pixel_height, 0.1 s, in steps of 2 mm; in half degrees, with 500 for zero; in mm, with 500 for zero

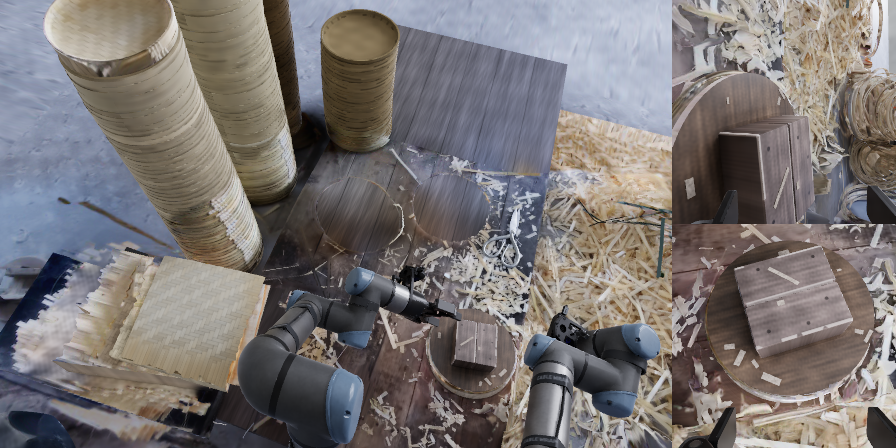R 517 1313 421, -37 91 20, 48 1 88, 88. L 312 1348 527, 84 52 -14, 50 -85 -16, 88. Camera 1502, 0 85 53, 100 0 0

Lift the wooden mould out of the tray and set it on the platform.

R536354094500500500501 L452330072491500499500
